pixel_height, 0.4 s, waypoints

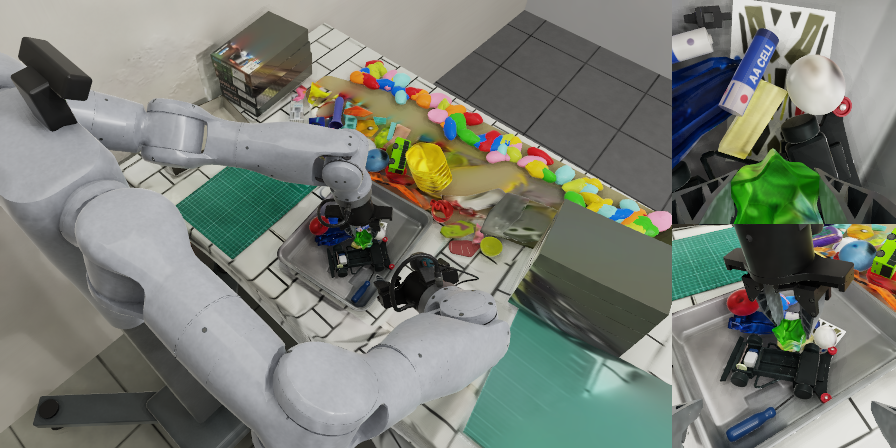R 117 862 488, -29 60 74, 93 1 37, 78. L 62 989 641, 17 99 -3, 97 -17 -16, 36. Camera 1050, 0 82 57, 100 0 0

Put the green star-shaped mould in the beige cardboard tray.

L337209115496544506464
